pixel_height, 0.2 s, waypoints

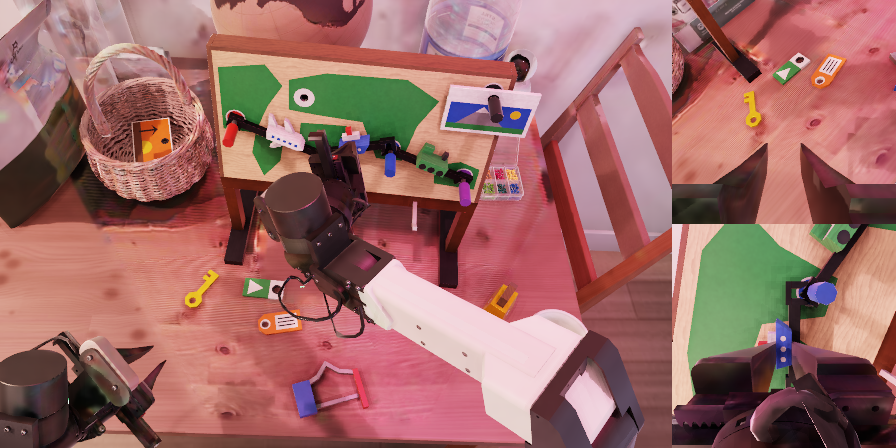R 40 585 467, 26 19 95, 25 93 -26, 13. L -212 714 227, 41 61 68, 69 28 -67, 23. Camera 849, 3 85 52, 100 -3 0

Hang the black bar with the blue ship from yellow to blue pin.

R351157255500499501487 L151360135500500500501
